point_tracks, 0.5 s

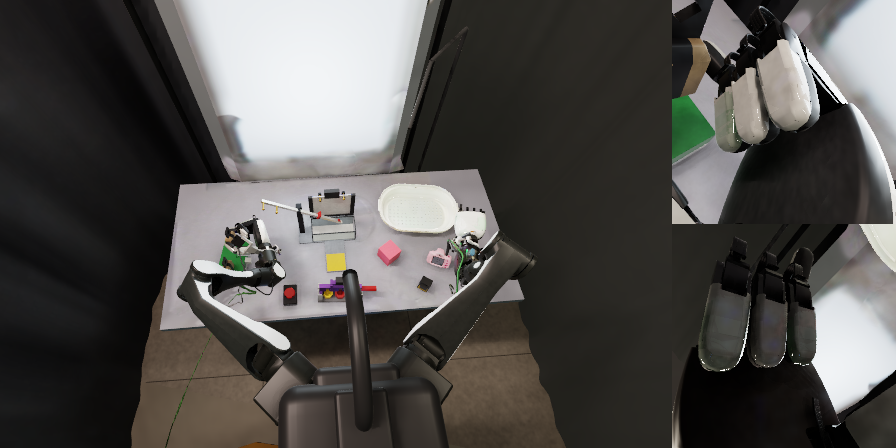R 424 15 1206, -21 -7 98, -32 95 0, 94, tips 29 130 73, 31 13 84, 25 72 2, 41 69 -11, 56 66 -23. L -375 47 1234, -86 17 49, 11 -86 50, 39, tips 28 -105 74, 31 -43 82, 11 -76 7, 25 -76 -5, 40 -76 -18. Camera 1219, 1 -50 -87
0: (479.6, 231.5, 1.089)
1: (463.6, 212.9, 1.206)
2: (453.2, 244.0, 1.206)
3: (0.029, 0.130, 0.073)
4: (0.031, 0.013, 0.084)
5: (0.025, 0.072, 0.002)
6: (0.041, 0.069, -0.011)
7: (0.056, 0.066, -0.023)
10: (255.4, 232.0, 1.175)
11: (232.5, 230.1, 1.248)
12: (228.1, 244.8, 1.219)
13: (0.028, -0.105, 0.074)
14: (0.031, -0.043, 0.082)
15: (0.011, -0.076, 0.007)
16: (0.025, -0.076, -0.005)
17: (0.040, -0.076, -0.018)

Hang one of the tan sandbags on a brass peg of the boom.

0: (479.6, 231.5, 1.089)
1: (463.6, 212.8, 1.206)
2: (453.2, 244.0, 1.206)
10: (255.1, 231.6, 1.172)
11: (230.4, 234.2, 1.235)
12: (228.9, 239.2, 1.225)
